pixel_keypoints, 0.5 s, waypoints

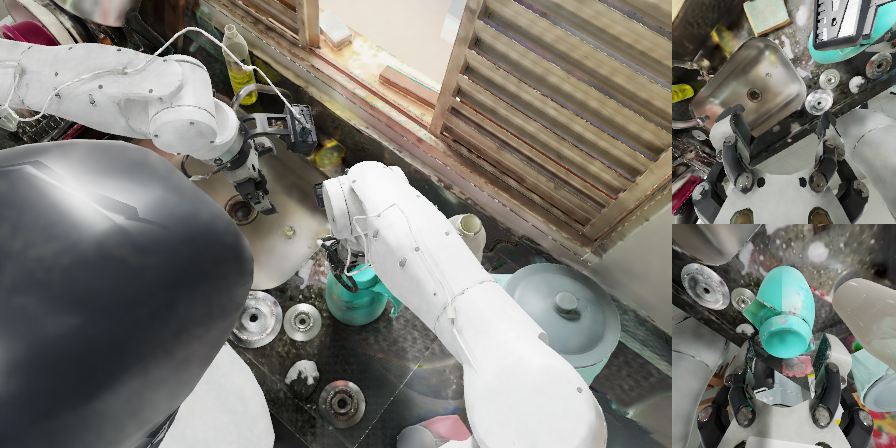R 42 71 889, 0 39 92, 96 -26 11, 83. L -114 -65 862, 30 32 90, 21 90 -39, 90. Camera 1179, 0 -40 -92

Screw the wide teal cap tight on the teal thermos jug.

R546549437512589449561575447 L395392500436488499425396501
